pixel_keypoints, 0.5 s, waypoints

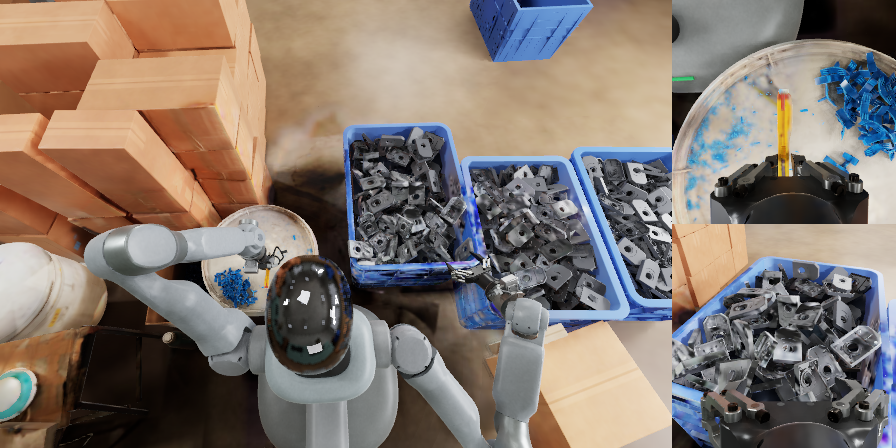R 424 116 1074, -29 -45 84, 93 -33 15, 97. L -260 170 1169, 0 42 91, -100 2 0, 14. Camera 1570, 0 -42 -91

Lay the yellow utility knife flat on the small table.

L390520500394534502399531506
